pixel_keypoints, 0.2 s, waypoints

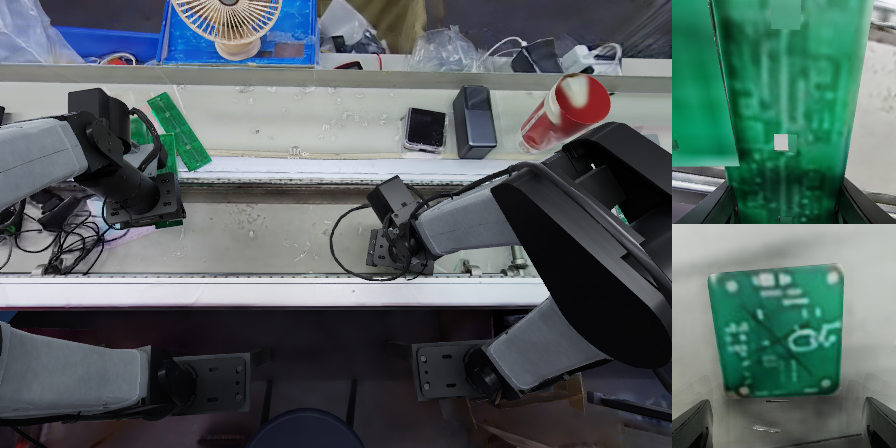R 118 67 676, -2 23 97, 98 18 -3, 74. L -294 -15 588, -3 29 96, 98 -20 9, 46. Camera 684, 3 -30 -95

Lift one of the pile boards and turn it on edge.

R572527477536514485585528486 L294448500348483499316492501
